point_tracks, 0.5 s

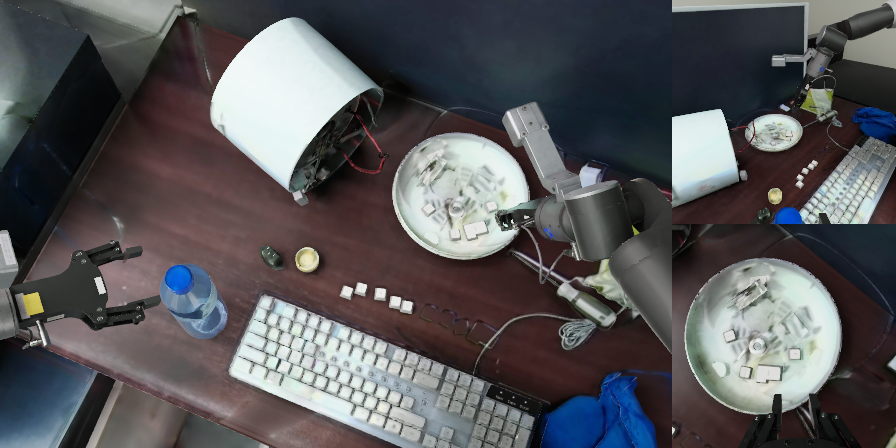R 255 -17 1055, -12 -3 99, 95 -28 10, 25. L -230 63 859, 84 -20 50, 40 86 -32, 59. Camera 1089, 0 -35 -94
0: (548.6, 213.2, 0.936)
1: (500.2, 216.3, 1.053)
2: (529.3, 207.4, 1.057)
10: (30.2, 304.3, 0.799)
11: (149.2, 308.2, 0.847)
12: (128.1, 248.3, 0.872)

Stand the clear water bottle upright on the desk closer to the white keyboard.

done
